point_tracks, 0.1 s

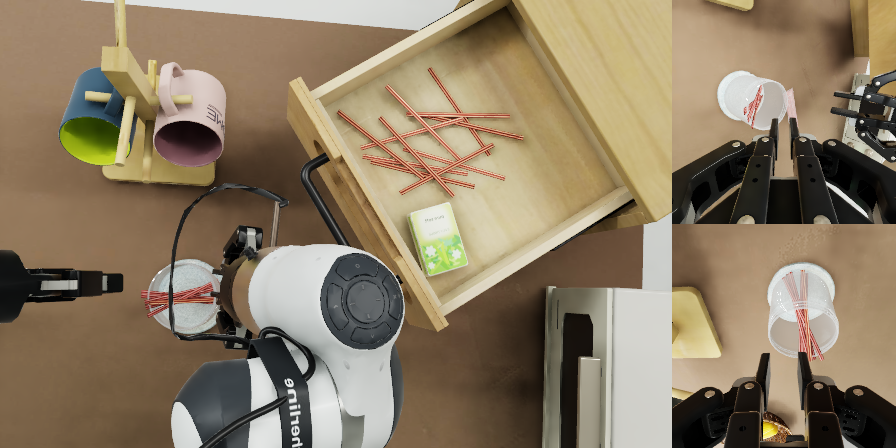R -135 71 802, -44 3 90, -10 99 -8, 23. L -262 69 779, 61 5 79, 79 -6 -61, 13. Camera 1010, 9 -10 -99
0: (256.0, 289.7, 0.695)
1: (224.3, 265.7, 0.804)
2: (220.1, 302.0, 0.801)
10: (4.5, 286.1, 0.684)
11: (117.1, 283.6, 0.769)
12: (100.0, 283.9, 0.789)

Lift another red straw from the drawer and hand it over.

0: (275.0, 280.8, 0.622)
1: (244.8, 257.5, 0.735)
2: (236.5, 290.5, 0.731)
10: (-29.4, 275.9, 0.633)
11: (102.3, 277.0, 0.706)
12: (80.1, 277.7, 0.737)
